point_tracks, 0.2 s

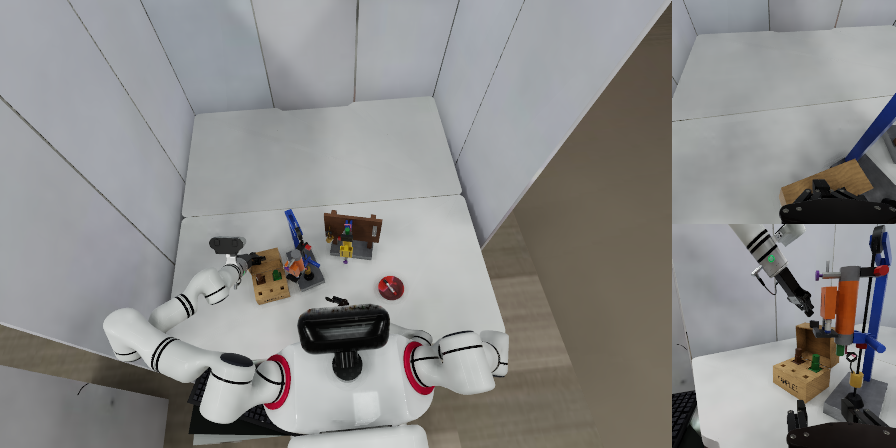R -33 275 1232, -86 -24 45, 44 -78 44, 45. L -281 106 1251, 8 -17 98, 100 5 -7, 0. Camera 1326, -2 -50 -87
0: (358.2, 319.4, 1.178)
1: (321.7, 315.4, 1.218)
2: (330.6, 298.1, 1.246)
10: (241.2, 265.2, 1.133)
11: (255.9, 255.5, 1.251)
12: (250.1, 255.1, 1.252)

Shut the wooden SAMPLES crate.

0: (358.1, 319.3, 1.178)
1: (321.6, 315.4, 1.218)
2: (330.6, 298.1, 1.246)
10: (245.6, 254.4, 1.153)
11: (260.0, 248.1, 1.271)
12: (254.3, 247.5, 1.273)
